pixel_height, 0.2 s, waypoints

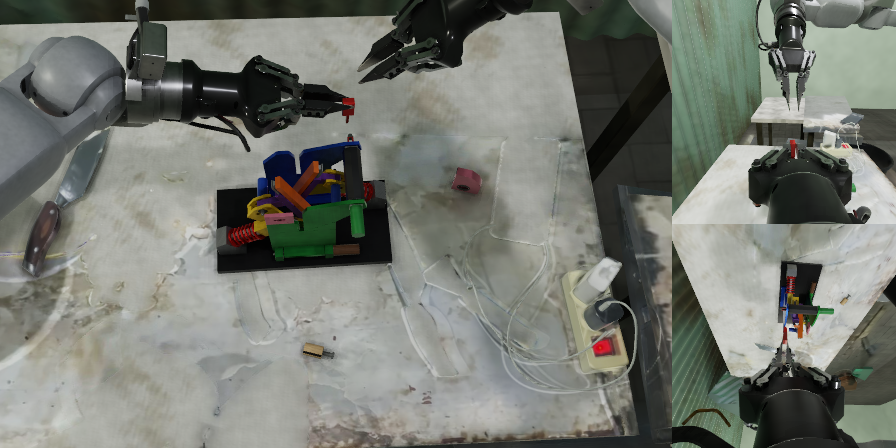R 33 659 426, -68 73 -8, 15 3 -99, 14. L 10 724 426, 96 27 8, 9 -2 -100, 8. Camera 996, 0 94 35, 100 0 0

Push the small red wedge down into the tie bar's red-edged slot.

R366072336500500499499 L348114236499500500492
